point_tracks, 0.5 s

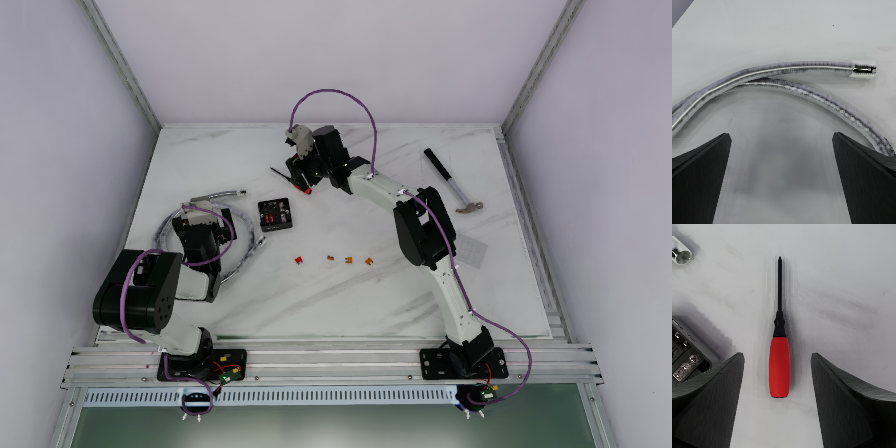R -105 -144 1088, -69 -16 70, 59 -69 42, 56. L -343 -8 1022, -27 -71 65, 96 -19 19, 84. Camera 945, 1 -50 -86
0: (327.9, 176.9, 1.004)
1: (290.8, 182.1, 1.073)
2: (307.5, 165.3, 1.104)
10: (210.2, 255.1, 0.944)
11: (227.6, 217.2, 1.032)
12: (187.5, 224.6, 1.012)

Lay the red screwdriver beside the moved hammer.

0: (327.8, 176.6, 1.006)
1: (290.6, 181.4, 1.074)
2: (307.3, 164.5, 1.105)
10: (210.2, 255.0, 0.943)
11: (227.5, 217.1, 1.031)
12: (187.5, 224.6, 1.012)
